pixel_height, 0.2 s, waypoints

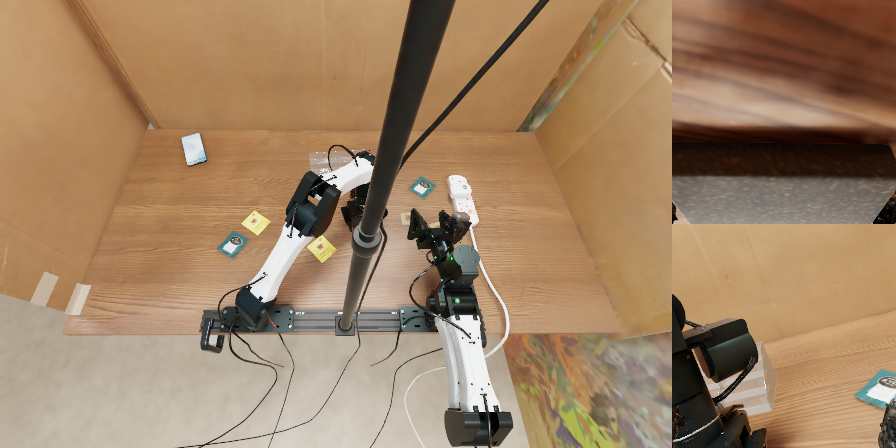R 258 697 414, -16 3 99, 93 35 14, 86. L 103 885 483, 7 95 -30, 97 0 24, 86. Camera 899, 1 88 48, 100 -1 0

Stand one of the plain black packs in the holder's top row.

R429214203 L362226003501500503476
